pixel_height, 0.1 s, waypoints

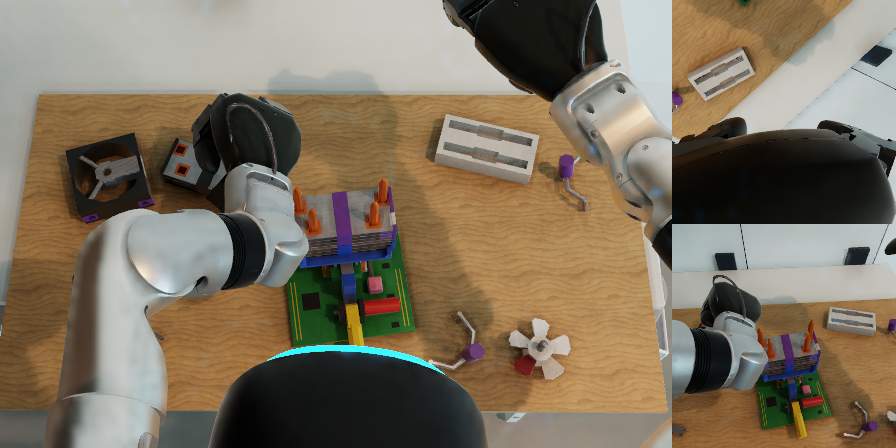R 124 607 415, -21 89 41, -74 -42 52, 56, tips -32 49 137, -33 114 128, -56 40 57. L -109 797 396, -44 88 14, 28 -1 96, 71, tips 10 42 133, 9 125 137, 43 42 57. Camera 859, -1 92 38, 100 1 0

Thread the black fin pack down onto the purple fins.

R490044252500500500505t500501500i500499500 L231167051502501504506t500500500i500498500
